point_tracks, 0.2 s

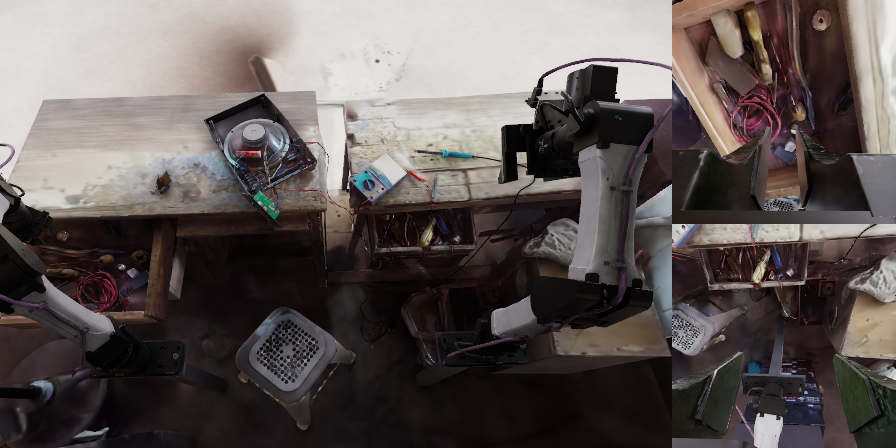R 376 -96 755, -2 1 100, 100 -5 2, 87. L -738 32 948, -44 31 84, 28 -84 46, 24. Camera 933, 0 -47 -88
0: (561.8, 166.1, 0.635)
1: (498.0, 176.9, 0.754)
2: (550.8, 174.5, 0.757)
10: (30.2, 221.6, 0.847)
11: (47.1, 229.4, 0.959)
12: (36.1, 244.4, 0.938)

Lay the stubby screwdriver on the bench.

10: (33.6, 223.8, 0.879)
11: (43.9, 232.7, 0.984)
12: (36.2, 247.6, 0.965)
